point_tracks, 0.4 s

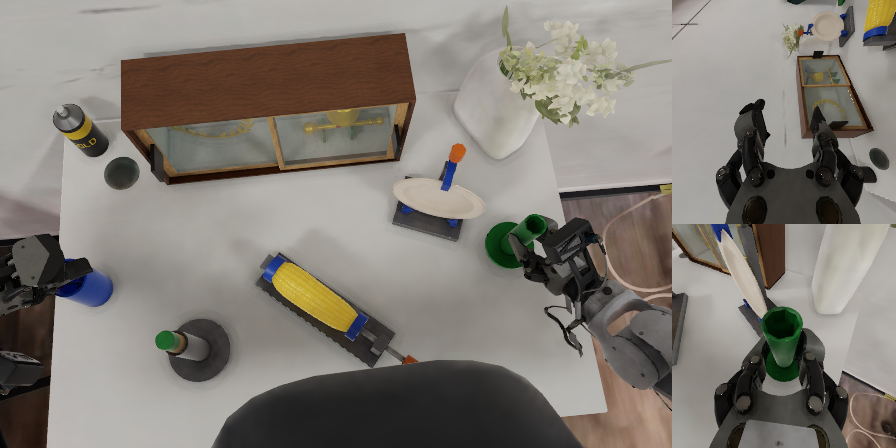R 301 12 901, -54 -64 54, 82 -55 17, 37. L -328 46 690, 91 -41 12, 0 29 96, 60. Camera 975, 0 -28 -96
0: (580.1, 283.4, 0.836)
1: (508.8, 240.9, 0.896)
2: (535.8, 221.5, 0.906)
10: (-25.1, 302.7, 0.675)
11: (84.5, 268.4, 0.728)
12: (55.0, 253.8, 0.652)

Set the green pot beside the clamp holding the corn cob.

0: (563.9, 314.6, 0.823)
1: (501.7, 263.0, 0.887)
2: (511.4, 256.0, 0.890)
10: (-25.2, 302.5, 0.675)
11: (84.5, 268.3, 0.728)
12: (54.9, 253.7, 0.652)
